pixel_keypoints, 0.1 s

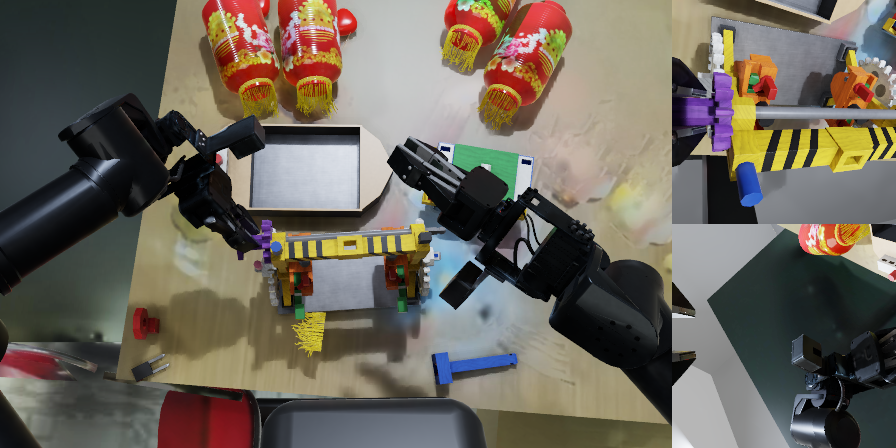R 87 -84 815, -78 -60 20, -49 37 -79, 26. L -134 19 1011, 52 62 60, 6 67 -74, 23. Camera 1162, 0 -24 -97

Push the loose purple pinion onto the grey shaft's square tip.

R687505586629413605608427611 L361442500411526508412512492
